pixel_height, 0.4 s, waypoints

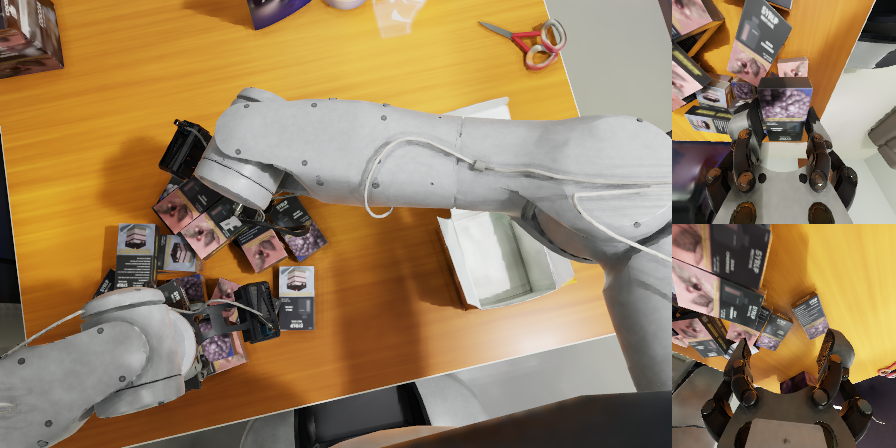R -94 777 191, -6 99 9, 42 -5 90, 96. L -182 770 -24, 0 100 0, 27 0 -96, 55. Camera 881, 0 98 18, 100 0 0

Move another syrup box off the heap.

R236213112501531508516 L139386068501499499486
